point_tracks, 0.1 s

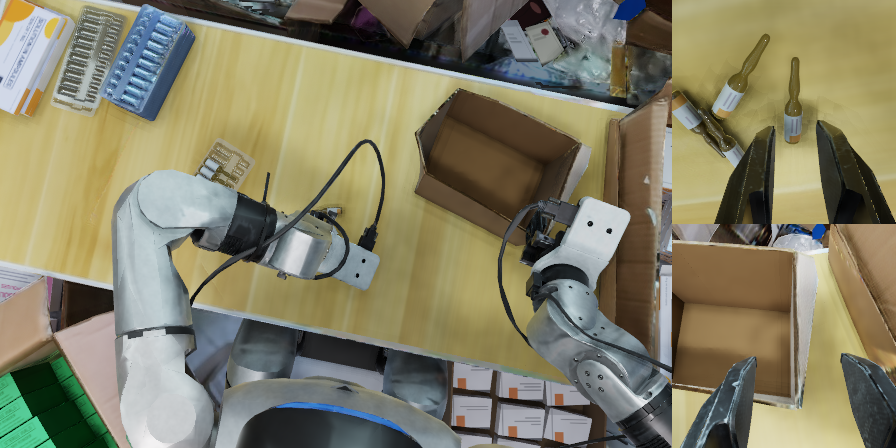R 261 -4 711, 26 -60 76, 93 36 -3, 46. L -37 34 848, -1 9 100, -40 91 -9, 21. Camera 866, 0 -9 -100
0: (563.3, 291.0, 0.620)
1: (534.0, 210.2, 0.712)
2: (587.6, 230.8, 0.710)
10: (306.4, 243.0, 0.729)
11: (303.4, 261.9, 0.846)
12: (315.2, 235.0, 0.850)

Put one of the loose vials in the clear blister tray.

0: (563.2, 291.0, 0.620)
1: (534.0, 210.1, 0.712)
2: (587.7, 230.8, 0.710)
10: (307.3, 244.6, 0.735)
11: (304.8, 262.4, 0.853)
12: (316.6, 236.0, 0.856)
